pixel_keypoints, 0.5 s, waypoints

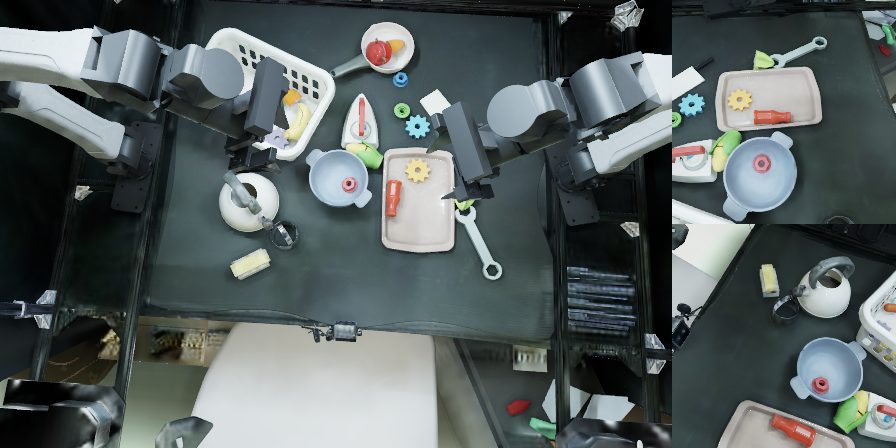R 165 -80 709, -70 28 65, -28 -95 12, 74. L -92 -121 721, 74 24 63, -14 97 -21, 73. Camera 937, -1 -20 -98

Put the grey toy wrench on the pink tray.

R661448637638509670597468640
